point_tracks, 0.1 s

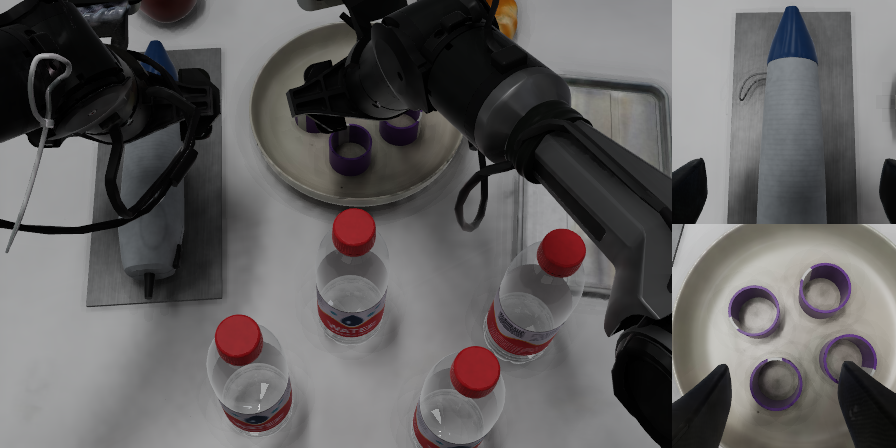R 20 -112 717, -19 -1 98, 95 -26 18, 56. L -169 -90 691, -5 0 100, 100 -6 5, 88. Camera 688, 0 -45 -89
0: (395.6, 70.4, 0.599)
1: (317.6, 104.2, 0.710)
2: (400.6, 84.2, 0.724)
10: (99.3, 92.9, 0.571)
11: (198.7, 112.6, 0.693)
12: (67.9, 119.7, 0.688)

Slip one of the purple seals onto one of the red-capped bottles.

0: (356.8, 64.3, 0.632)
1: (288.3, 89.5, 0.743)
2: (365.8, 66.1, 0.755)
10: (100.6, 92.6, 0.571)
11: (199.1, 112.6, 0.694)
12: (68.7, 119.4, 0.688)
